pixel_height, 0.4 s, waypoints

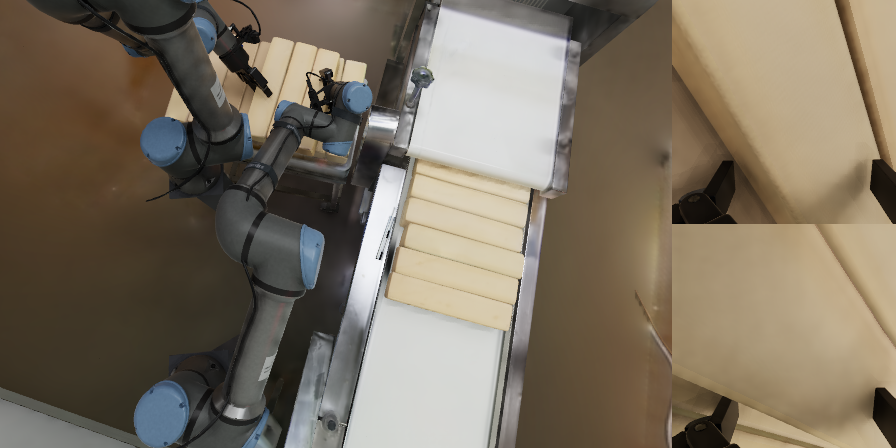R 22 972 640, -25 79 55, -35 -61 72, 87. L -185 971 631, 51 80 -31, 58 -59 -56, 88. Camera 969, 6 98 19, 100 -6 0

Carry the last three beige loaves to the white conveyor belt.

R325093000503499502499 L266094000499500499500
